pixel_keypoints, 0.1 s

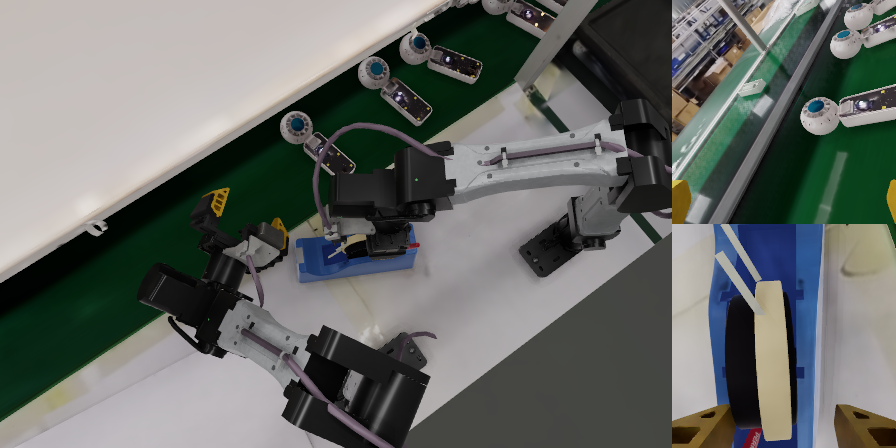R 68 15 801, -13 30 94, -12 -95 28, 46. L -137 -22 759, 28 -87 40, 73 47 50, 93. Camera 896, 0 -23 -97

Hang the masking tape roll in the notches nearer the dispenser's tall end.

R562464431544539436537476442 L387582500444505502384452499
